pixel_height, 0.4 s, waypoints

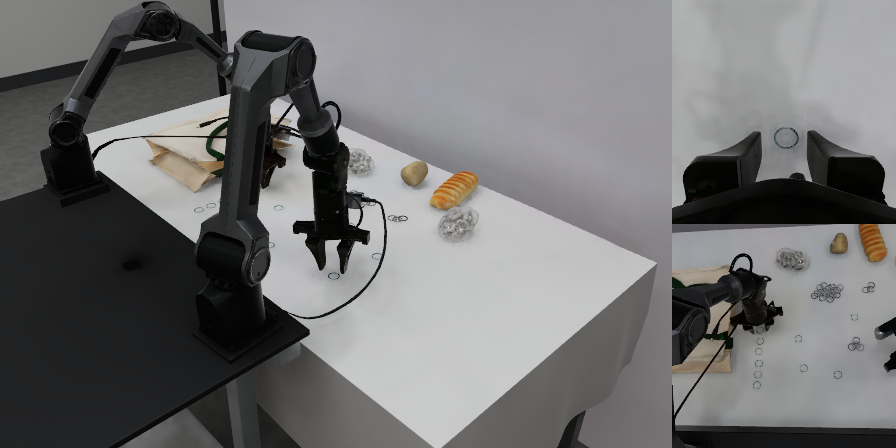R -7 692 991, 4 100 -2, -94 5 33, 36. L -186 707 1365, -7 100 5, -84 -8 54, 34. Camera 727, 0 52 85, 100 0 0

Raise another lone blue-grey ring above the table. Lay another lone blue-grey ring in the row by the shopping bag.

R333263035500500500501 L276176070500499499503
